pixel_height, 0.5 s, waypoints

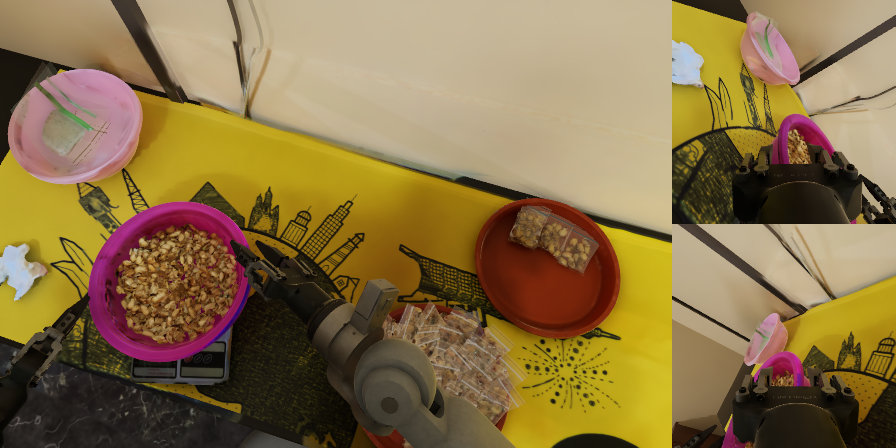R -128 625 182, -68 32 66, 58 79 22, 49. L -367 632 89, 28 42 86, 58 -79 20, 49. Camera 757, 1 95 33, 100 -1 0

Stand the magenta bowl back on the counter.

R239253109500500500501 L097306103500500500501
